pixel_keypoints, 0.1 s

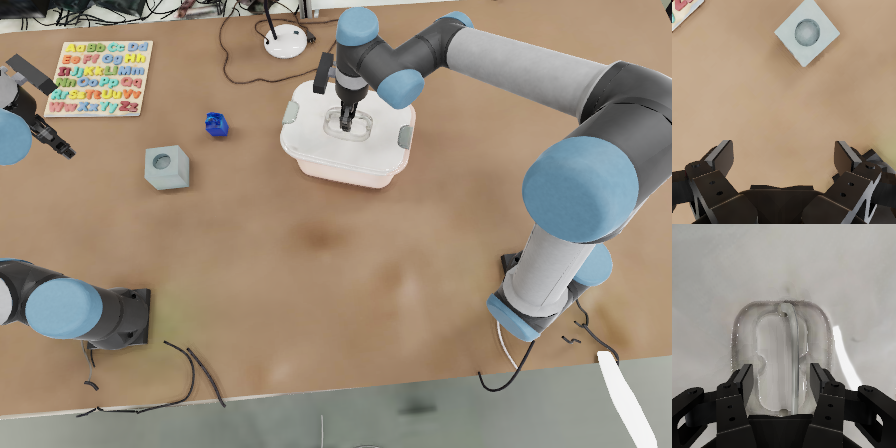R 33 -268 986, -2 32 95, 22 -92 32, 48. L -588 -170 823, -1 35 94, 80 56 -20, 85. Camera 1024, -1 -33 -94

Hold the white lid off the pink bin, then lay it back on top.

R516295500512349507514335494 L178326500
